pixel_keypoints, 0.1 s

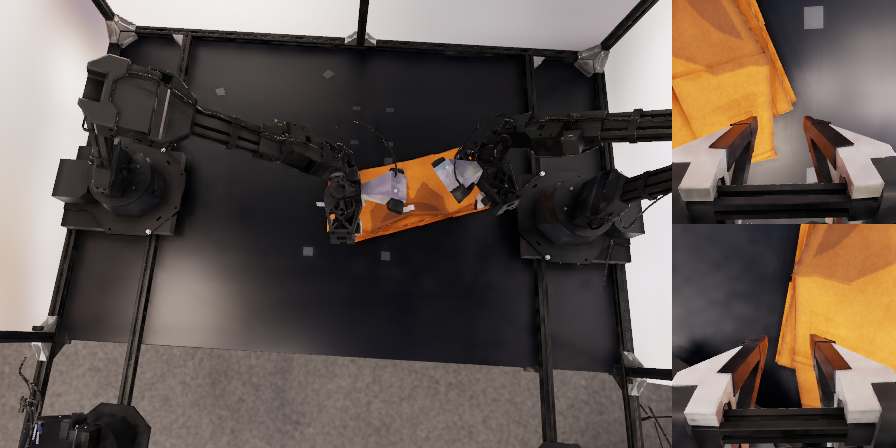R 290 -52 917, -3 50 87, -42 -79 44, 32. L 33 4 903, 15 49 86, -10 87 -48, 36. Camera 928, 1 -26 -97

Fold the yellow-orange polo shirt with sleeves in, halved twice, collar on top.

R653413505642480503627448506 L508456507515518508517488505
